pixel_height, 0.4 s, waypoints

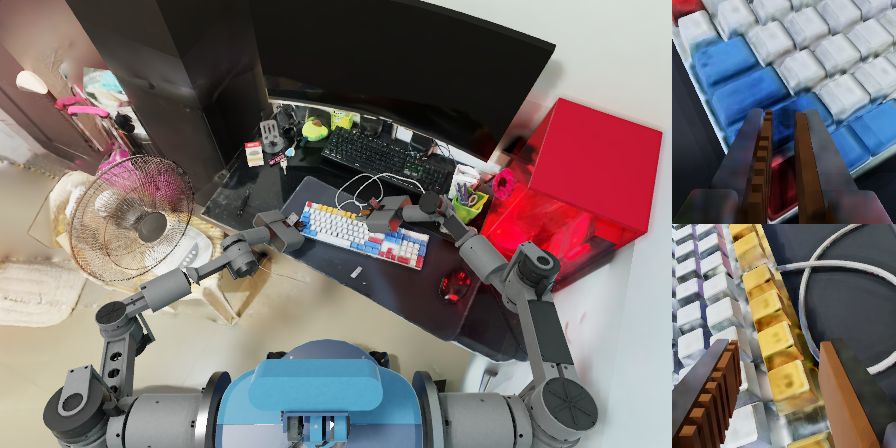R 92 1086 579, -73 62 30, 54 24 81, 25. L -102 1097 546, 55 67 50, 68 0 -74, 7. Camera 1143, 1 89 45, 100 -1 0

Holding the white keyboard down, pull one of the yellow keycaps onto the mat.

R362215054500500500499 L301226046500500500499
